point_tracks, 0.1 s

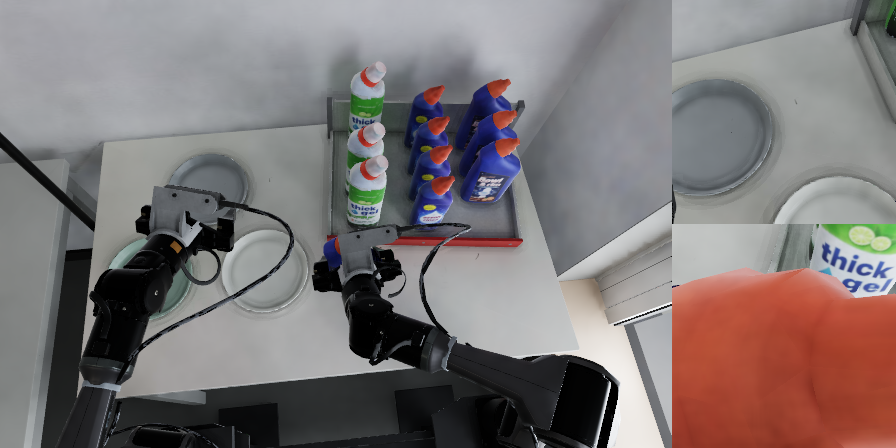R 26 62 837, -12 -32 94, 98 -17 7, 87. L -214 -19 766, 15 -48 87, 98 17 -7, 92. Camera 974, 0 -39 -92
0: (362.4, 290.1, 0.724)
1: (320.7, 264.7, 0.833)
2: (380.5, 253.9, 0.840)
10: (169.5, 251.1, 0.662)
11: (236.8, 217.9, 0.762)
12: (169.7, 206.2, 0.770)

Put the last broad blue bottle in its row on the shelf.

0: (369.6, 288.3, 0.724)
1: (332.7, 262.2, 0.833)
2: (380.1, 253.2, 0.839)
10: (169.4, 251.2, 0.661)
11: (237.1, 218.0, 0.761)
12: (169.2, 206.2, 0.770)
